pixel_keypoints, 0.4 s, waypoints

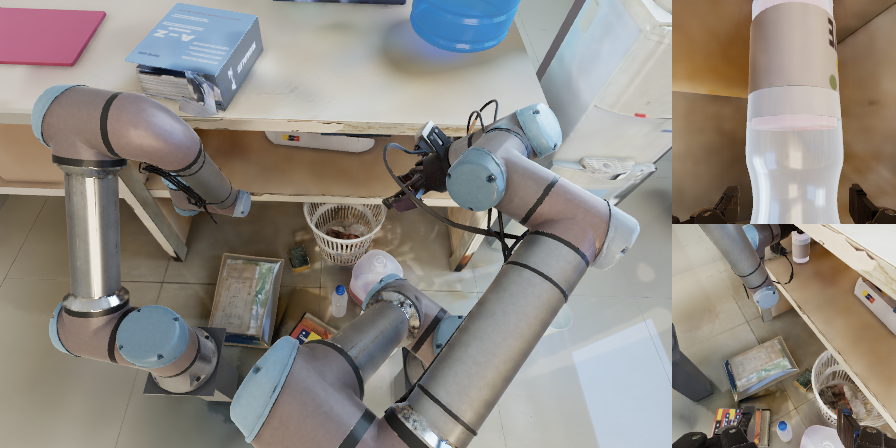R 122 -66 784, -54 23 81, 50 -69 53, 67. L -519 -334 1142, -39 -69 61, -92 32 -23, 87. Camera 1362, 2 -53 -85

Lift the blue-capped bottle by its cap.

R602424500551472502566434498 L337390458311362459352347461
